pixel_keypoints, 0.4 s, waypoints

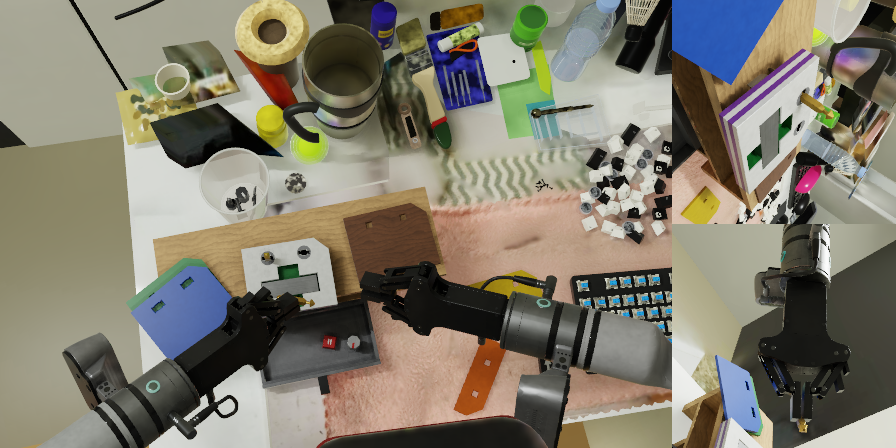R 39 64 755, -92 -20 33, -10 -70 -70, 12. L -52 87 785, 71 -49 50, -12 -79 -60, 5. Camera 989, 0 -27 -96

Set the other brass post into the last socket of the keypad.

R654636500539607498537581502 L372691495464579482467597481
